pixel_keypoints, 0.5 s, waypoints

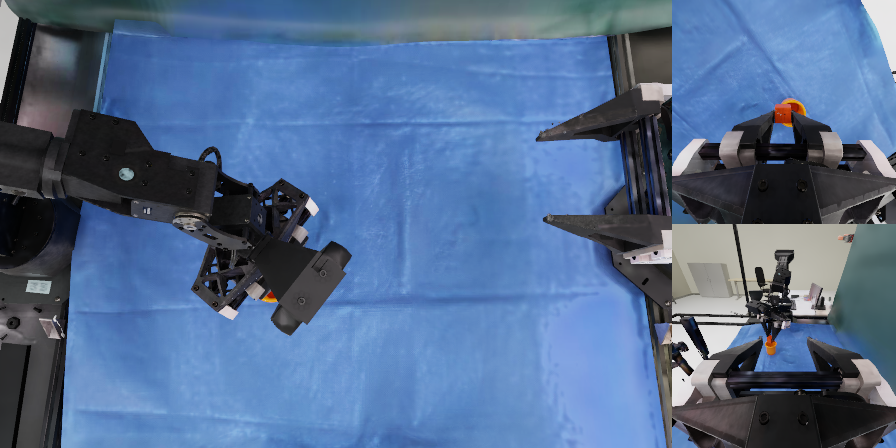R 200 -43 405, -100 0 6, 1 -98 21, 69. L -67 54 561, 23 38 90, -60 78 -18, 24. Camera 680, -4 -24 -97

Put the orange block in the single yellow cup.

R860427501729503500720359500 L392528527425593524441562520
